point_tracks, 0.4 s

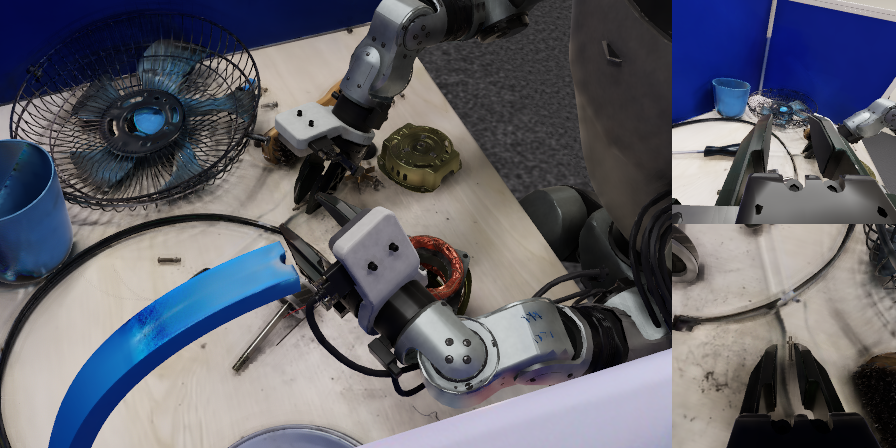R -33 -27 895, -47 81 34, -60 -58 55, 15. L -22 -5 637, -64 -62 44, 75 -62 22, 34. Camera 668, 0 -66 -75
0: (357.4, 110.3, 0.854)
1: (315.8, 209.0, 0.886)
2: (298.2, 191.9, 0.905)
10: (409.2, 317.4, 0.584)
11: (333.7, 197.5, 0.643)
12: (282.9, 238.6, 0.631)

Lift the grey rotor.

0: (355.2, 97.5, 0.842)
1: (313.3, 197.8, 0.875)
2: (295.2, 180.0, 0.894)
10: (409.3, 317.3, 0.584)
11: (333.7, 197.6, 0.643)
12: (283.2, 238.6, 0.631)
